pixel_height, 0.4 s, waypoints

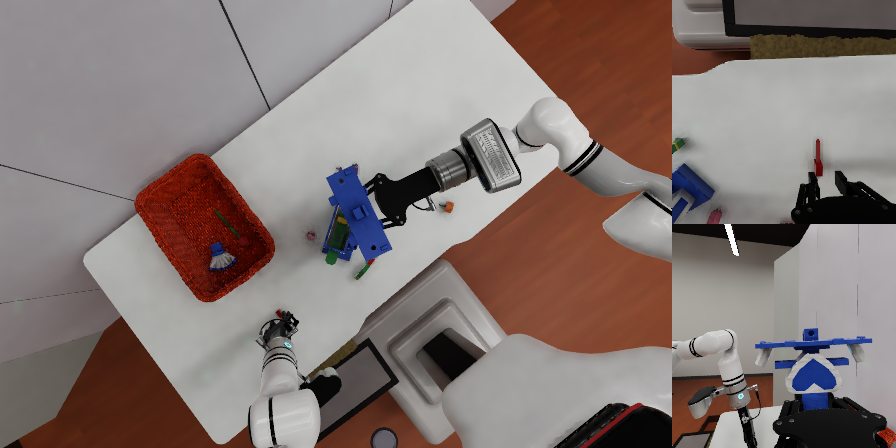R 33 525 63, -90 1 -44, -44 -6 90, 30. L -130 775 -149, -16 97 20, -76 1 -64, 27. Camera 825, 0 100 9, 100 0 0

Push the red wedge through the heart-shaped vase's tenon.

R357215300500500500470 L280314015499500501501
